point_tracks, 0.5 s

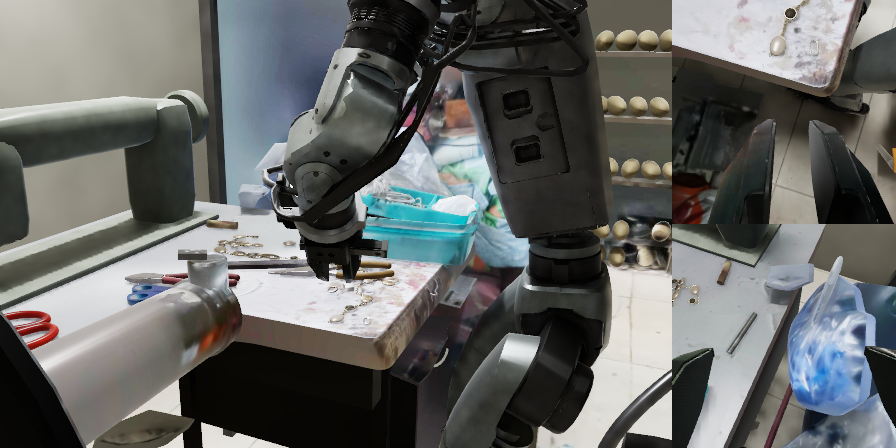R 58 -234 1145, -81 57 17, 2 -26 96, 82. L 2 51 623, 9 61 79, 99 5 -15, 17. Camera 311, 0 -96 -28
0: (421.7, 56.3, 1.125)
1: (368.3, 98.2, 1.096)
2: (366.6, 94.5, 1.194)
10: (326.1, 197.6, 0.528)
11: (356.3, 276.0, 0.620)
12: (319.8, 273.8, 0.625)

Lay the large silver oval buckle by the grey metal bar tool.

0: (421.7, 56.3, 1.125)
1: (368.3, 98.1, 1.096)
2: (366.7, 94.4, 1.194)
10: (327.6, 196.6, 0.524)
11: (358.4, 276.3, 0.615)
12: (321.2, 274.4, 0.621)
